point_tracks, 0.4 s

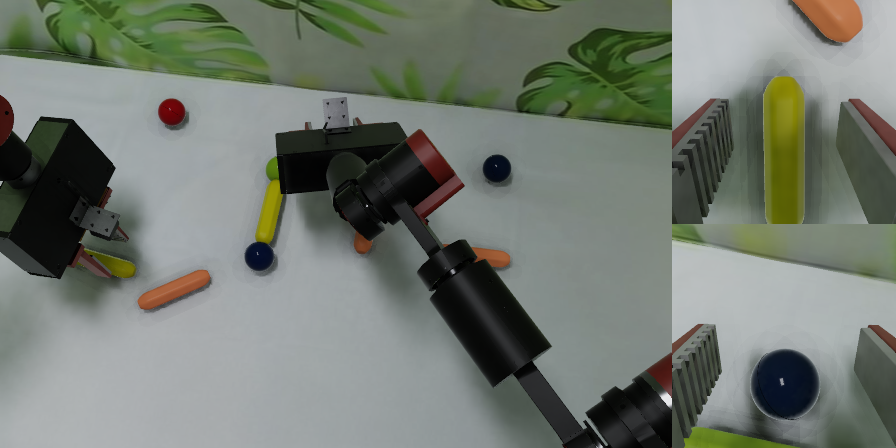R -4 -114 1032, -9 -36 93, 99 -10 5, 52. L -259 31 964, 30 51 81, -30 85 -42, 39. Camera 932, 0 -45 -90
0: (342.3, 158.3, 0.920)
1: (303.7, 132.7, 1.030)
2: (362.4, 127.2, 1.034)
10: (46.8, 194.7, 0.867)
11: (96.6, 274.1, 0.952)
12: (118.2, 229.1, 0.977)

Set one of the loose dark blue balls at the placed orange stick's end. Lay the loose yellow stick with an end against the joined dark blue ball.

0: (342.0, 164.9, 0.932)
1: (303.5, 138.8, 1.041)
2: (362.3, 133.3, 1.045)
10: (50.4, 201.7, 0.879)
11: (99.0, 279.6, 0.964)
12: (120.5, 234.4, 0.989)
